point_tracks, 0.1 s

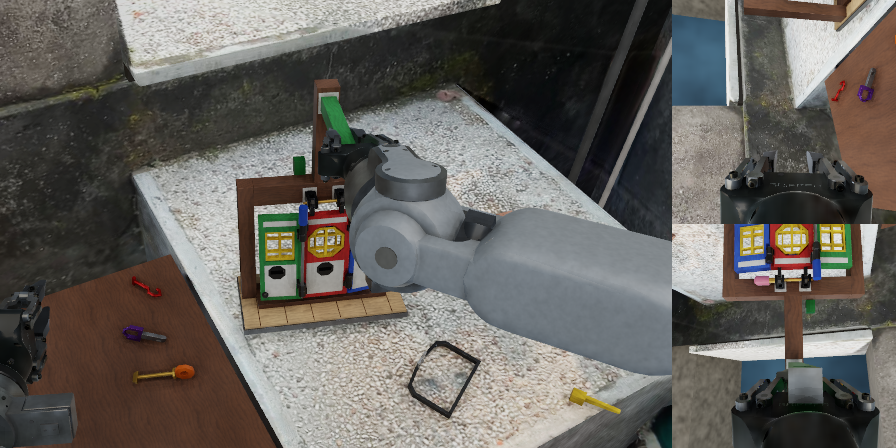R 6 -108 856, -20 -40 89, -98 7 -19, 20. L -352 90 860, -9 -41 91, -4 91 41, 36. Camera 869, 7 -72 -69
0: (364.5, 166.2, 0.749)
1: (356.8, 132.7, 0.860)
2: (324.2, 134.4, 0.852)
10: (11.4, 356.4, 0.751)
11: (46.6, 318.3, 0.871)
12: (40.9, 278.0, 0.848)

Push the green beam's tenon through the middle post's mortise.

0: (365.7, 178.0, 0.746)
1: (349.8, 141.7, 0.854)
2: (333.5, 142.6, 0.850)
10: (11.3, 356.3, 0.751)
11: (46.5, 318.0, 0.871)
12: (40.7, 277.8, 0.848)
